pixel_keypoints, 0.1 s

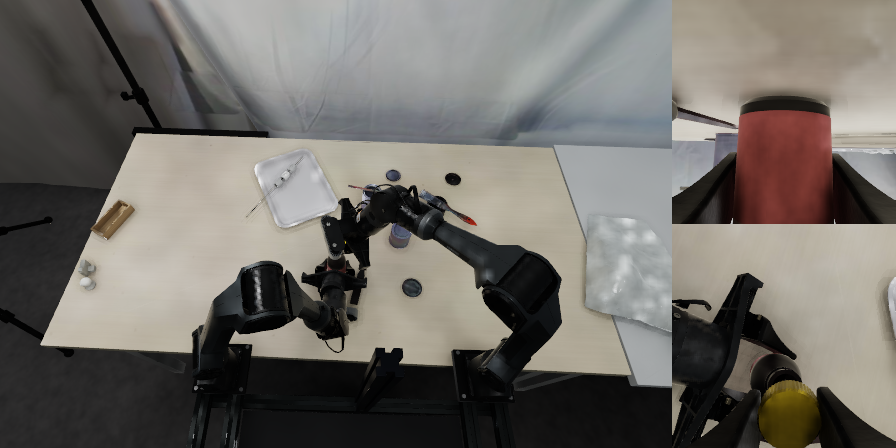R 10 48 854, -40 41 82, -27 -91 32, 30. L 2 111 973, 9 -45 89, -99 -8 6, 49. Camera 931, 0 -52 -86

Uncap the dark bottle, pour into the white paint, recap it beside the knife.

R524498505503536510501525499 L496604501495562500504563503
